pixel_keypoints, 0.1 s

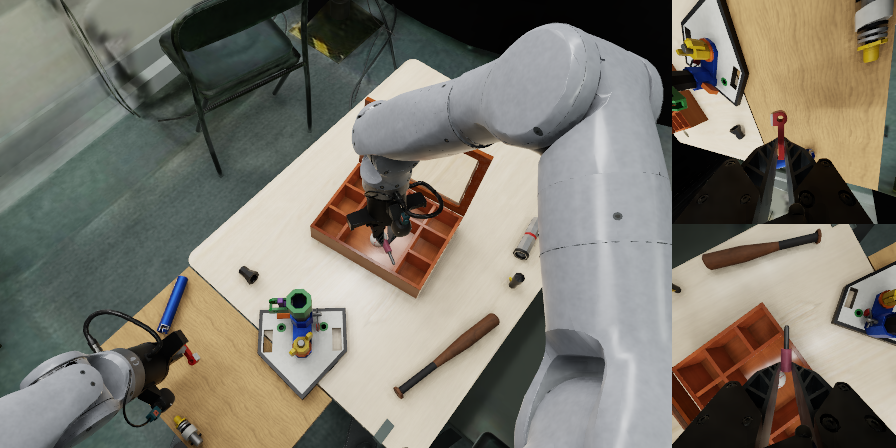R 93 32 873, 5 65 76, -94 29 -18, 11. L -275 215 813, 22 1 98, -75 64 17, 6. Camera 902, 0 -47 -88

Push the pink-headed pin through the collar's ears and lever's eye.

R533464499539528497529532499 L304719500345686499352676499
